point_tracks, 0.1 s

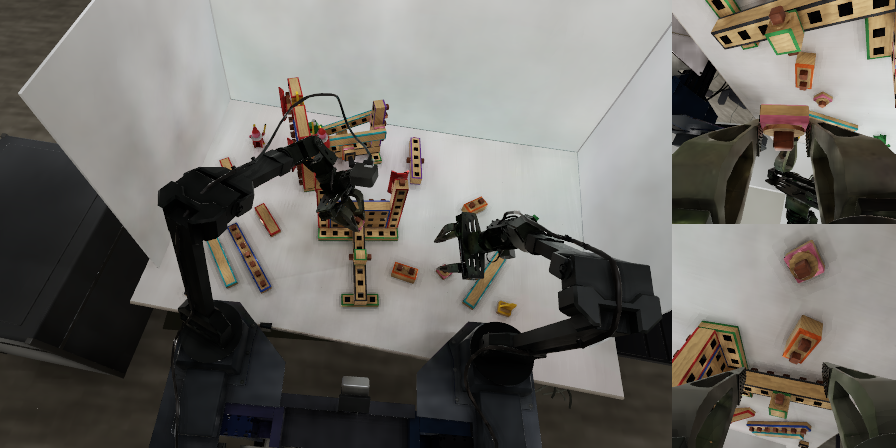R 253 74 970, -47 27 84, 0 95 -30, 61. L 50 -4 934, 49 72 48, 39 -68 62, 31. Camera 996, 1 -50 -87
0: (478.4, 242.9, 0.869)
1: (439.0, 238.3, 0.982)
2: (441.7, 270.8, 0.957)
10: (331.8, 182.5, 0.876)
11: (361.4, 215.0, 0.949)
12: (353.5, 229.8, 0.918)

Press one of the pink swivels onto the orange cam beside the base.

0: (475.7, 246.0, 0.871)
1: (436.7, 241.5, 0.985)
2: (438.7, 274.3, 0.957)
10: (338.4, 183.6, 0.878)
11: (365.3, 220.5, 0.942)
12: (362.4, 226.2, 0.929)
